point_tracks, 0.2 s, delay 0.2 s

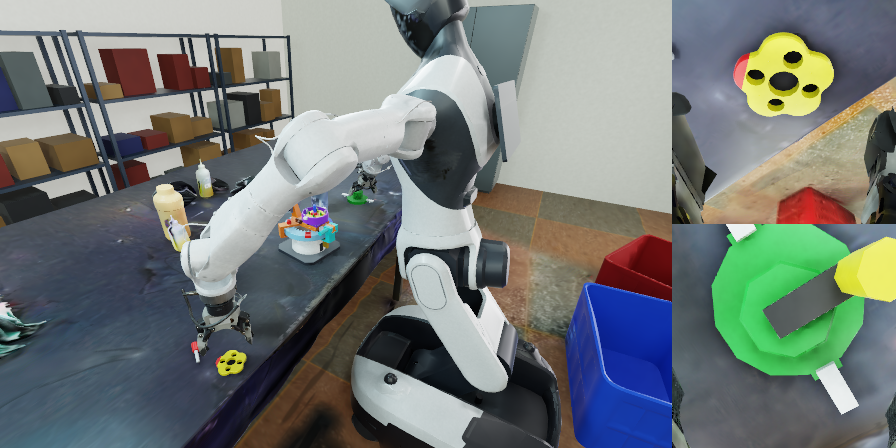R 117 -147 1618, -23 56 80, 89 -22 41, 120. L -255 285 801, -1 89 46, 97 -11 22, 93. Camera 684, 0 -88 -47
0: (368.1, 176.5, 1.523)
1: (347.7, 196.1, 1.590)
2: (372.7, 190.7, 1.647)
10: (220.6, 305.1, 0.746)
11: (252.5, 340.0, 0.814)
12: (203.1, 348.8, 0.789)

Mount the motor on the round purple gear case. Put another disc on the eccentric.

0: (366.4, 179.9, 1.542)
1: (346.3, 199.1, 1.609)
2: (371.2, 193.7, 1.666)
10: (222.4, 313.6, 0.757)
11: (253.9, 347.4, 0.825)
12: (204.9, 356.4, 0.800)
